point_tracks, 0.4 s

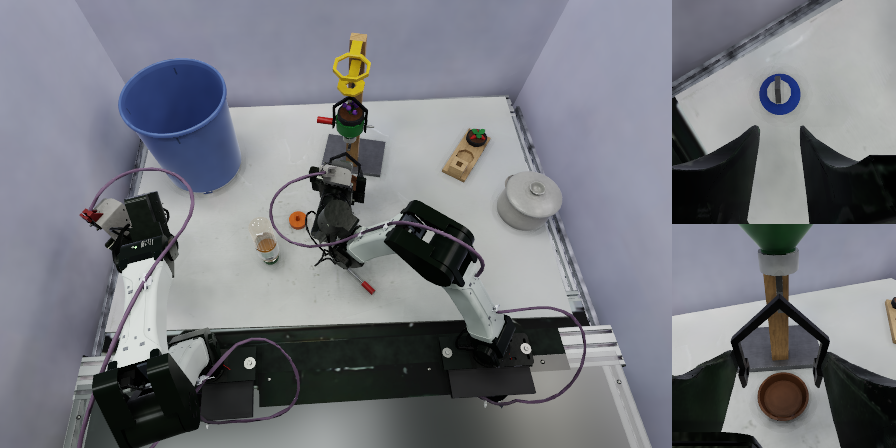R 21 -133 973, 25 -90 35, 97 22 -11, 75. L -421 63 893, -67 -1 74, 47 -78 42, 35. Camera 957, 0 -47 -88
0: (332.1, 213.4, 0.931)
1: (325.4, 164.4, 0.978)
2: (364.1, 172.7, 0.968)
10: (163.7, 256.4, 0.804)
11: (152.2, 242.9, 0.904)
12: (135.5, 263.0, 0.881)

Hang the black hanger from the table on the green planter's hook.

0: (334.6, 210.6, 0.938)
1: (335.2, 163.9, 0.983)
2: (357.3, 168.3, 0.978)
10: (163.7, 256.4, 0.804)
11: (152.2, 242.9, 0.904)
12: (135.5, 263.1, 0.881)
